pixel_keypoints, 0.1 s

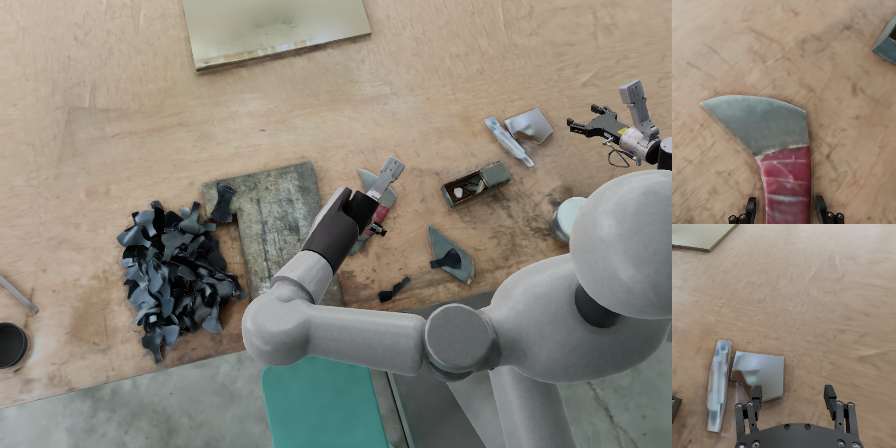R 620 -269 1390, -42 -52 74, 87 -47 16, 69. L 80 -2 1428, 14 8 99, 85 51 -16, 68. Camera 1379, 0 -29 -96

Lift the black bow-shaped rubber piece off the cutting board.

L527491500547511500515483500
